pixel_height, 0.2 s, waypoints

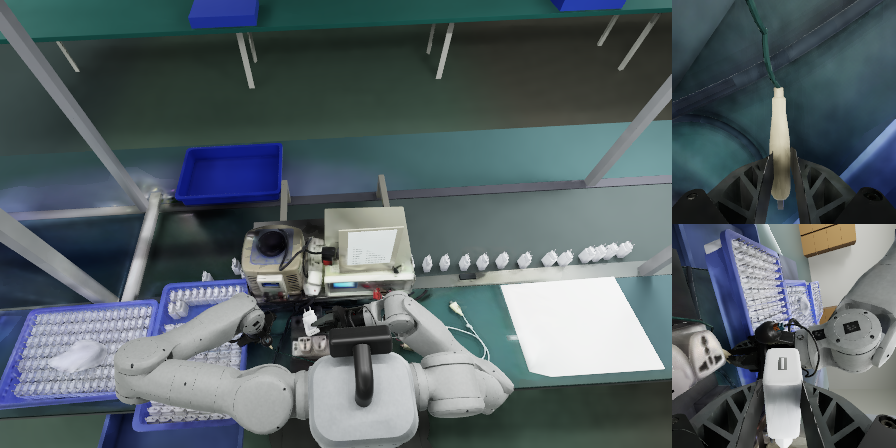R -83 1056 356, -94 33 -6, -33 -92 19, 23. L -273 1260 388, 4 100 1, -73 3 -68, 14. Camera 1303, -1 82 57, 100 2 0

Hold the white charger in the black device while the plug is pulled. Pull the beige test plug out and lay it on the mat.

R311327252550483502477 L266348020498504502486
